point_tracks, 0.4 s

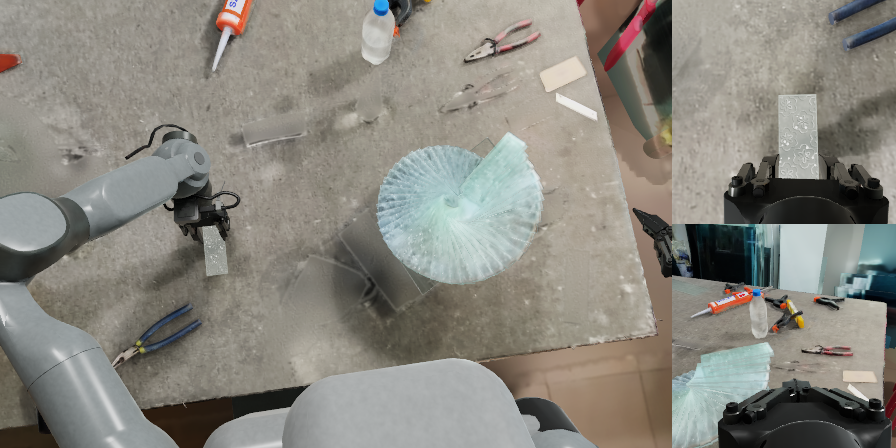R 473 -18 1027, -45 -62 65, 86 -50 12, 0. L -251 30 1330, 5 46 89, -99 12 -1, 45. Camera 1313, 0 -23 -97
0: (698.5, 262.4, 0.949)
1: (631.8, 215.4, 1.025)
2: (642.1, 209.2, 1.028)
10: (199.3, 211.0, 1.223)
11: (197.2, 240.8, 1.330)
12: (228.8, 237.0, 1.330)

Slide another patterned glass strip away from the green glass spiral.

0: (698.5, 262.4, 0.949)
1: (631.9, 215.4, 1.026)
2: (642.1, 209.1, 1.028)
10: (178.8, 214.0, 1.221)
11: (177.3, 242.3, 1.328)
12: (209.1, 239.4, 1.329)
